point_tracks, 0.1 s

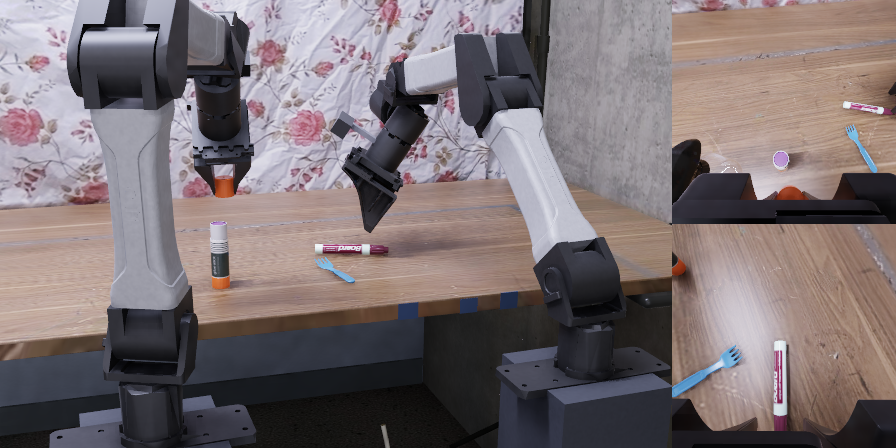R 59 -4 1428, -54 80 25, 7 -26 96, 46. L -157 -52 1199, -8 49 87, 99 -5 12, 23. Camera 430, 0 -96 -26
0: (412.6, 162.7, 1.397)
1: (371.0, 226.7, 1.396)
2: (372.4, 216.7, 1.460)
10: (220.4, 138.0, 1.095)
11: (238.9, 186.4, 1.202)
12: (208.2, 187.8, 1.197)

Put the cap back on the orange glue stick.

0: (412.6, 162.7, 1.397)
1: (371.0, 226.7, 1.397)
2: (372.4, 216.7, 1.459)
10: (219.6, 160.2, 1.117)
11: (229.7, 206.4, 1.222)
12: (215.6, 207.0, 1.220)
